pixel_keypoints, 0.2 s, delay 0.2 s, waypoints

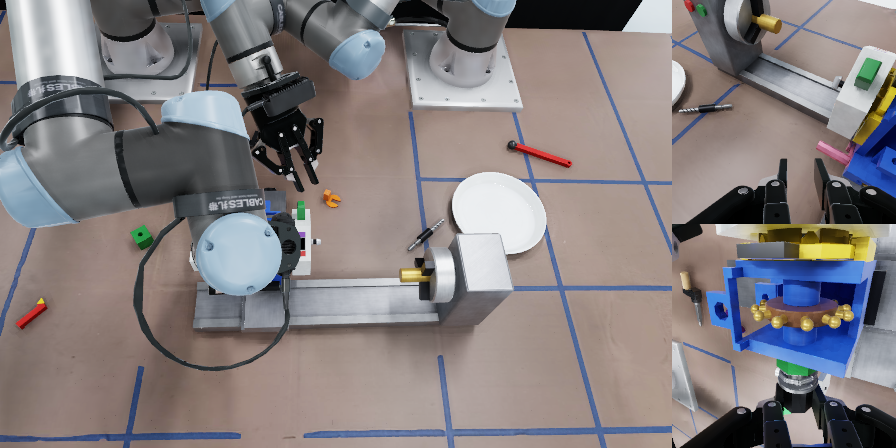R -187 30 726, -33 0 95, 1 100 0, 27. L -51 -72 795, 36 86 36, -82 48 -32, 25. Camera 792, 5 -49 -87

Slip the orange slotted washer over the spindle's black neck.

R387533500379518500380538500 L437343533464443539480423539
